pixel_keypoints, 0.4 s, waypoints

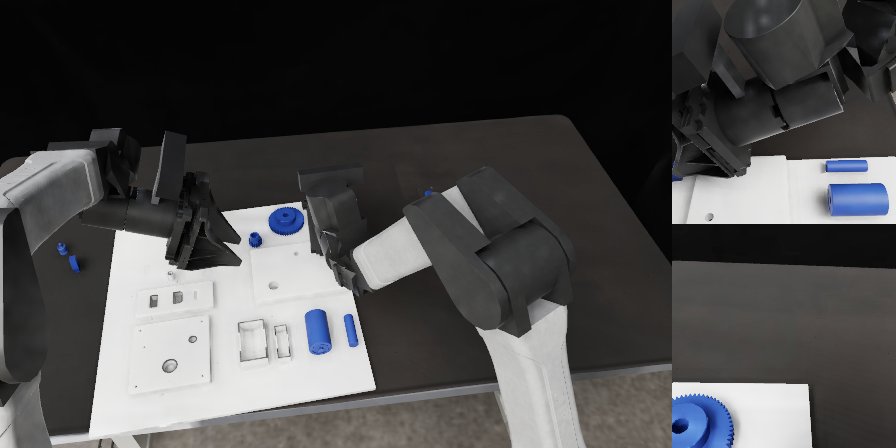R -16 10 919, -17 -38 91, 98 -14 13, 9. L -144 37 750, 91 18 38, 14 72 -68, 38. Camera 707, -1 -68 -73

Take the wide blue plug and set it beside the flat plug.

R506512421480466426493463426 L309517499398562502398519498
